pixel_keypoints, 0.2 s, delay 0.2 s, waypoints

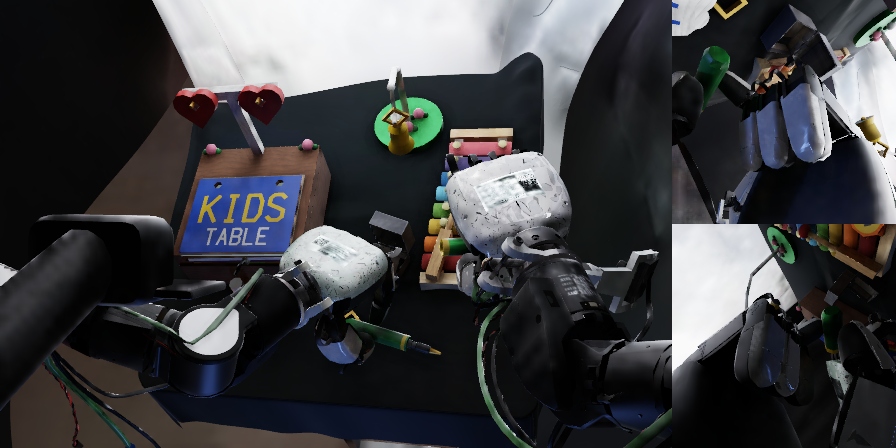R 128 22 670, -24 28 93, 8 96 -27, 15, tips 14 88 73, 13 47 77, 17 73 10, 36 72 1, 51 71 -11. L 39 119 751, 73 60 33, 40 -76 50, 14, tips 39 -90 71, 37 -49 73, 22 -73 14, 35 -72 0, 48 -70 -14. Camera 724, -22 -55 -80

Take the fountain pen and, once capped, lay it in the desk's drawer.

R597495581550544559554571564t500500500i500500500 L360558482452646474450662473t500500500
